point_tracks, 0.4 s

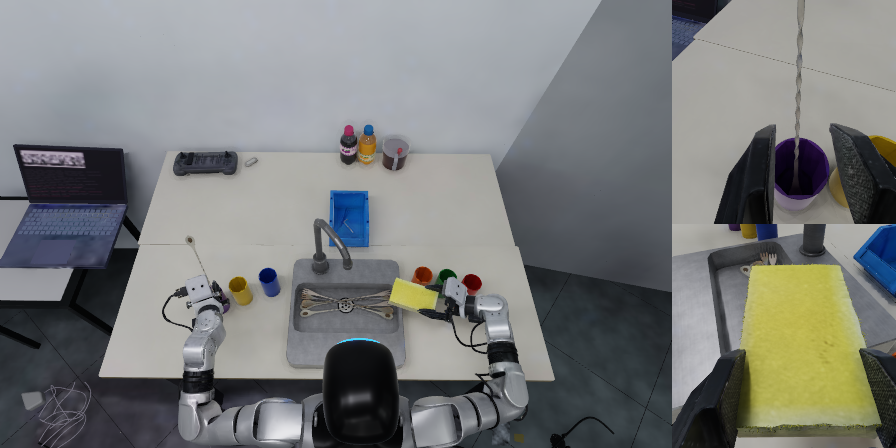R 220 191 1006, -88 -3 48, 32 -79 53, 58. L -329 158 1013, -32 -45 83, 93 -31 19, 31. Camera 1086, -1 -54 -84
0: (472.2, 305.6, 0.948)
1: (419.7, 313.2, 0.986)
2: (426.0, 286.1, 1.027)
10: (209.7, 316.5, 0.913)
11: (217.0, 282.7, 1.017)
12: (197.1, 289.5, 1.008)

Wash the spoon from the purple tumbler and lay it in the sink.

0: (472.1, 305.6, 0.948)
1: (420.7, 309.1, 0.992)
2: (425.0, 289.9, 1.021)
10: (209.1, 317.1, 0.912)
11: (216.7, 283.3, 1.017)
12: (196.3, 290.1, 1.006)
